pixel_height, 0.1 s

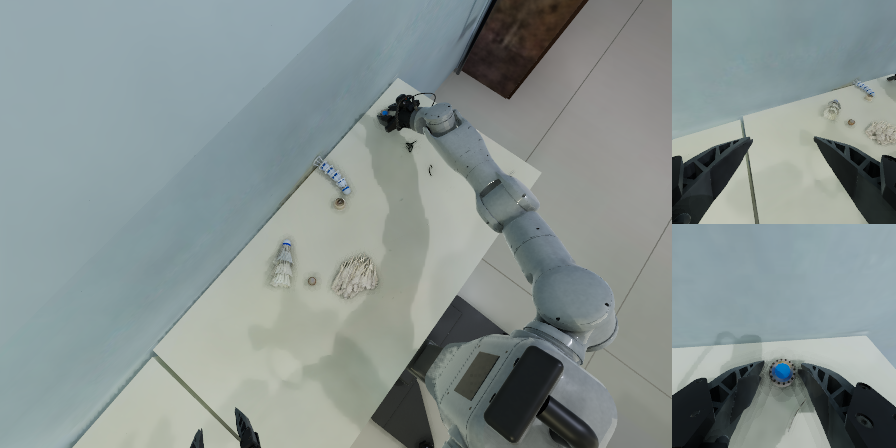R 172 1024 677, -55 61 57, 72 0 69, 48. L -247 799 -221, -38 59 71, 88 -1 47, 79. Camera 1045, 0 96 26, 100 0 0

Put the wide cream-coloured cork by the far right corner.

R385113022500500500501
